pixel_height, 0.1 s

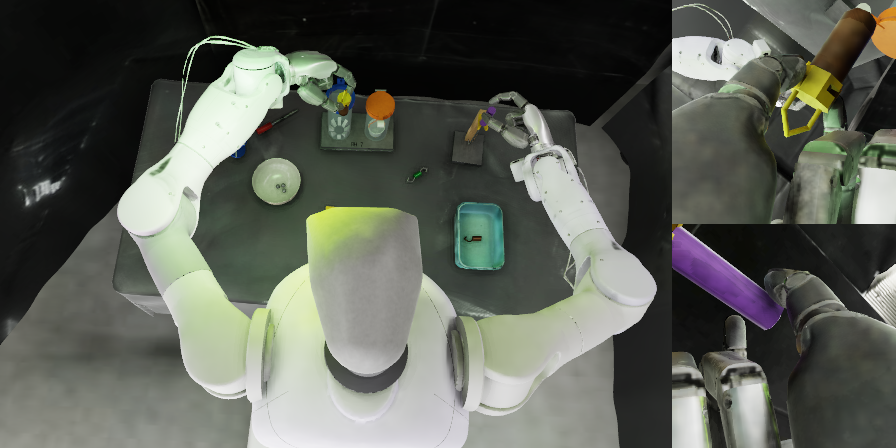R 374 1073 610, -84 27 47, -49 -2 -87, 29, tips -48 -75 199, -45 -113 198, -25 -78 96, -5 -81 91, 14 -87 81. L 29 998 589, 56 79 -24, 40 0 92, 24, tips -45 78 195, -46 112 196, -26 76 99, -5 79 94, 13 84 83. Camera 1285, 1 96 29, 100 -1 0

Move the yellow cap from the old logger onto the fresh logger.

R497112218500500500503 L344100287500500500476t500500500
